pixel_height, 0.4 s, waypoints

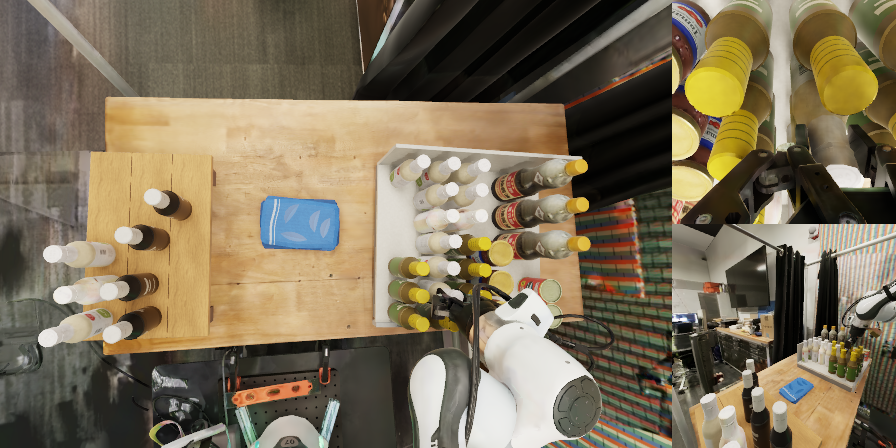R 328 722 -76, 0 97 26, -100 0 3, 30. Camera 912, 13 99 9, 99 -14 0

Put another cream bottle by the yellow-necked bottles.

R448295185500500500470
